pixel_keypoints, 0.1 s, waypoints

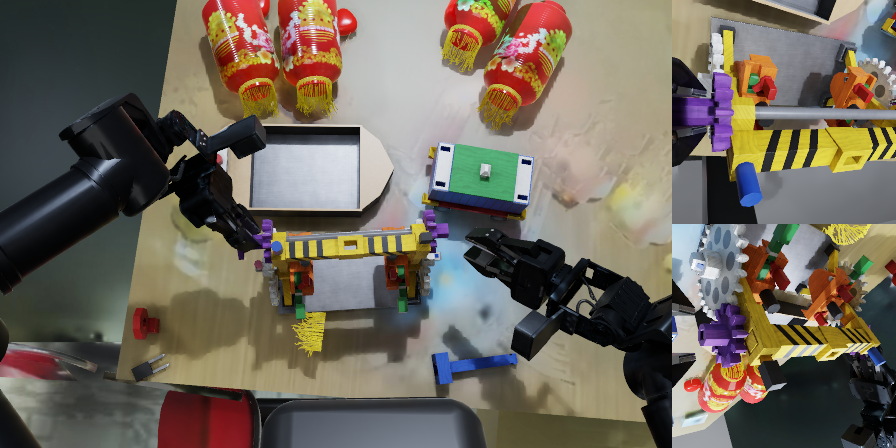R 209 33 995, -75 -40 53, -4 -77 -64, 29. L -133 18 1011, 52 61 60, 6 67 -74, 23. Camera 1162, 0 -24 -97

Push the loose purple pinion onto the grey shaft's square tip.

R717587498642550496645517499 L360441500412525508413511492
